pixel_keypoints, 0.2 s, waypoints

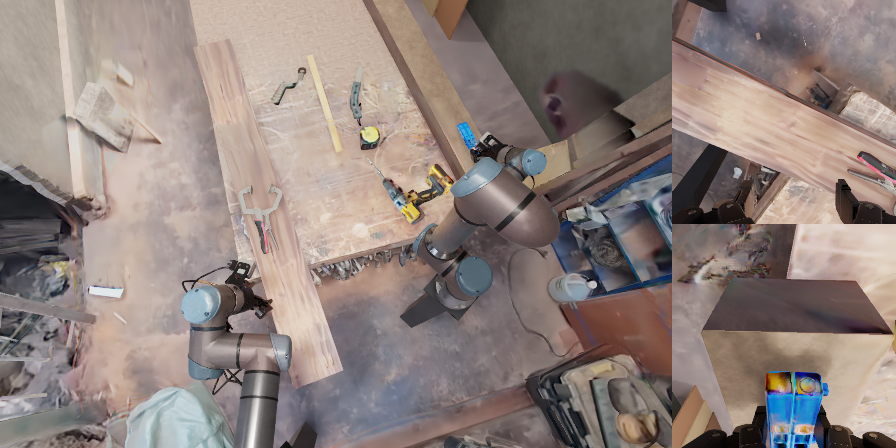R 537 -278 1458, -22 -31 93, -94 32 -12, 40. L -217 200 1102, 23 10 97, -72 -66 24, 67. Camera 1397, 0 -35 -94

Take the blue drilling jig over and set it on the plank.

R659399508643391507637394509 L405609500416589499434618501
